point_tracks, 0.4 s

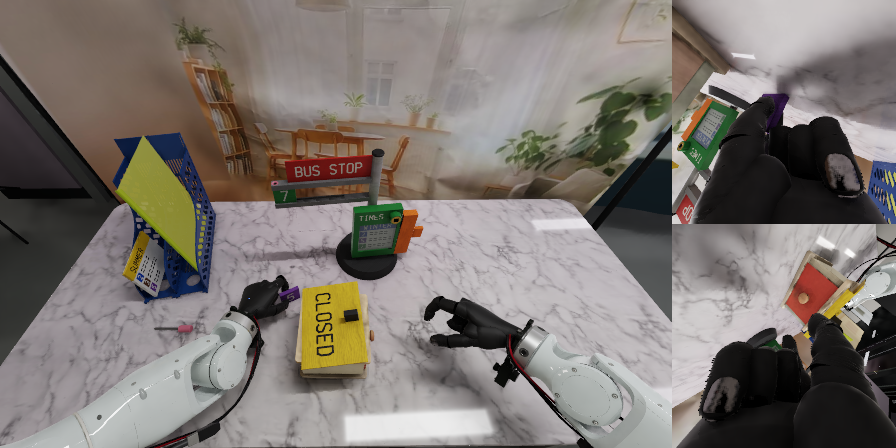R 197 212 593, -97 19 16, -1 60 -80, 38, tips 13 -113 201, 16 -163 199, -3 -121 122, 12 -123 89, 27 -118 103. L -122 189 756, 78 11 61, -41 -64 65, 7, tips -3 132 209, -14 146 195, -22 118 121, -8 119 114, 8 117 107. Camera 704, 0 -68 -73
0: (495.1, 320.4, 0.574)
1: (429.4, 316.4, 0.616)
2: (436.6, 341.6, 0.570)
3: (0.013, -0.113, 0.201)
4: (0.016, -0.163, 0.199)
5: (-0.003, -0.121, 0.122)
6: (0.012, -0.123, 0.089)
7: (0.027, -0.118, 0.103)
10: (243.7, 298.9, 0.683)
11: (287.3, 292.8, 0.765)
12: (290.5, 301.2, 0.747)
13: (-0.003, 0.132, 0.209)
14: (-0.014, 0.146, 0.195)
15: (-0.022, 0.118, 0.121)
16: (-0.008, 0.119, 0.114)
17: (0.008, 0.117, 0.107)

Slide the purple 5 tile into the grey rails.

0: (495.1, 320.4, 0.574)
1: (429.2, 315.8, 0.617)
2: (436.7, 342.2, 0.569)
3: (0.013, -0.114, 0.200)
4: (0.017, -0.162, 0.199)
10: (235.8, 282.5, 0.655)
11: (282.8, 279.8, 0.733)
12: (285.0, 286.0, 0.719)
